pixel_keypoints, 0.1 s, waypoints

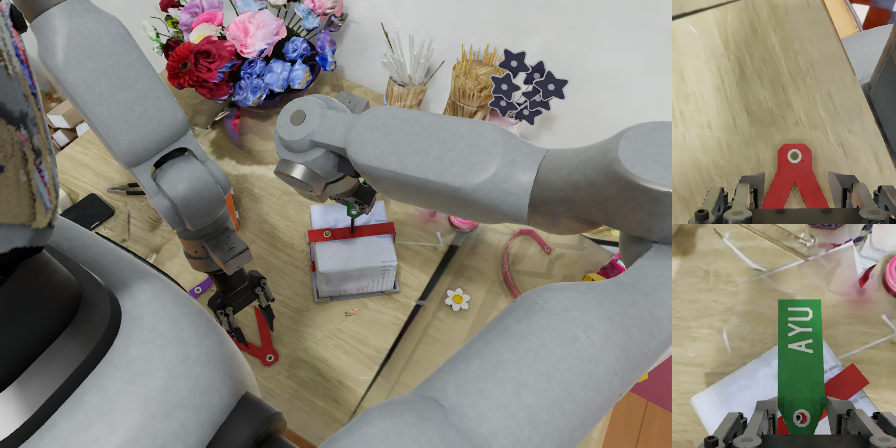R 34 -30 863, 20 23 95, 88 37 -28, 33. L -126 183 847, 22 77 60, -77 52 -38, 46. Camera 848, 0 -59 -81

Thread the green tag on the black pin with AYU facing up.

R507441502508467500531480504 L398590500406686499442646501
